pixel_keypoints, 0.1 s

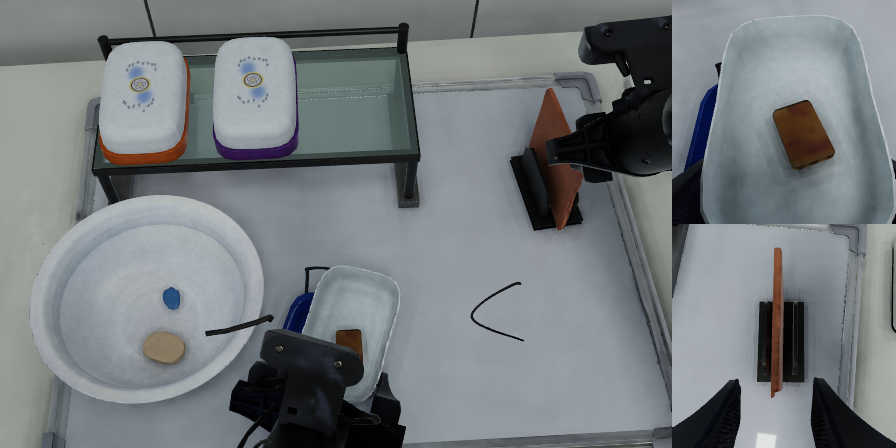R 235 -66 702, -8 3 100, 99 -14 8, 35. L -1 136 711, 21 -31 93, 96 24 -14, 77. Camera 729, -1 -52 -85

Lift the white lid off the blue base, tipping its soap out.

R830359500730396500794383501 L480842501558751502467712501
